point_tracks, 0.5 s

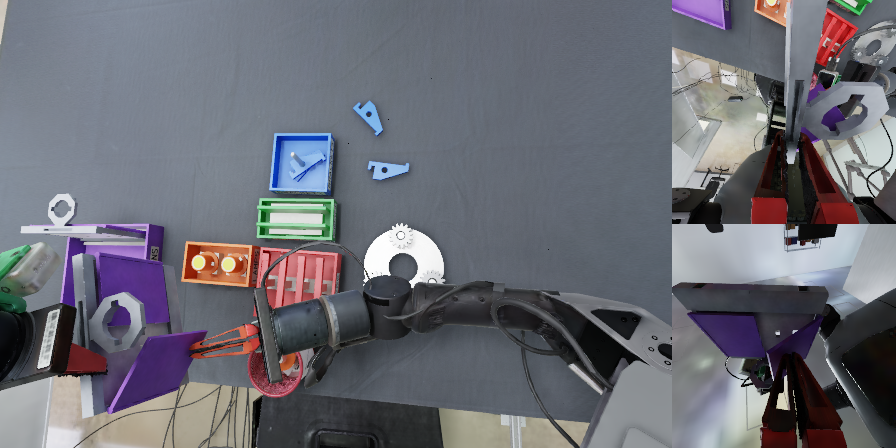R -149 143 428, -95 16 -26, 23 94 -25, 0. L -232 134 347, 27 44 86, 95 -29 -15, 12. Camera 676, -19 -13 -97
0: (307.5, 324.7, 0.459)
1: (204.3, 340.3, 0.431)
2: (206.8, 358.2, 0.426)
10: (-68.7, 348.1, 0.244)
11: (100.5, 364.1, 0.345)
12: (71.4, 372.0, 0.349)

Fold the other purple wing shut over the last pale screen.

0: (271.9, 312.5, 0.470)
1: (168.8, 328.3, 0.440)
2: (171.1, 345.6, 0.435)
10: (-70.1, 344.8, 0.244)
11: (94.9, 363.0, 0.345)
12: (76.7, 368.1, 0.348)
